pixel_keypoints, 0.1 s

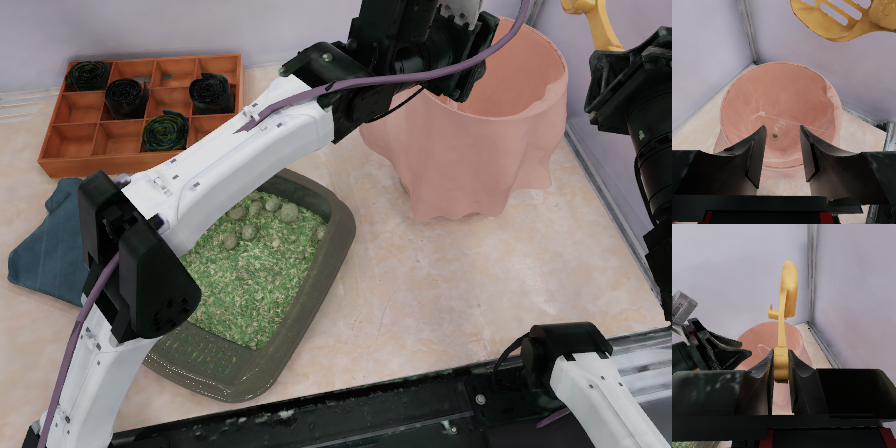R 282 -170 498, 3 -89 45, 98 10 14, 15. L 166 -213 625, 70 -44 56, 69 60 -40, 42. Camera 716, 0 -53 -85

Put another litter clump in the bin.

R802398500764251502781256497 L536309420618278431579245430
